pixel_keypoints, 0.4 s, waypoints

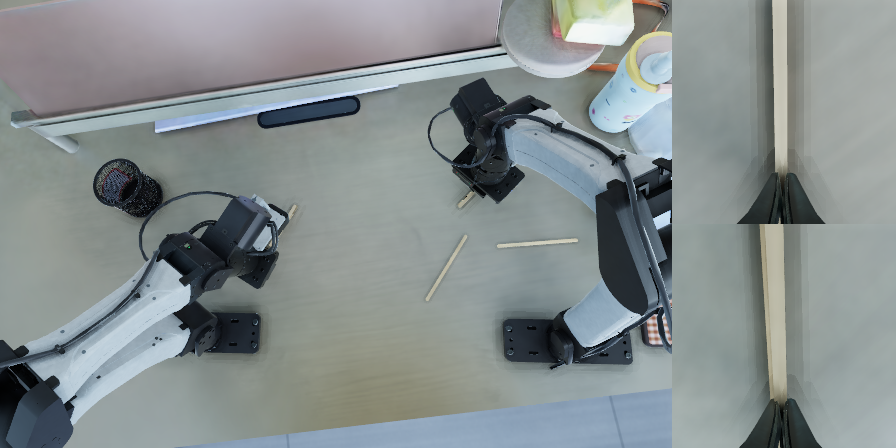R 257 -68 858, 11 26 96, 70 67 -25, 4. L -134 56 869, 23 1 97, 85 49 -20, 4. Camera 860, -10 -24 -97

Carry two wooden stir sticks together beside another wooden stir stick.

R655406500637439499645450501 L399552500438557497416535503
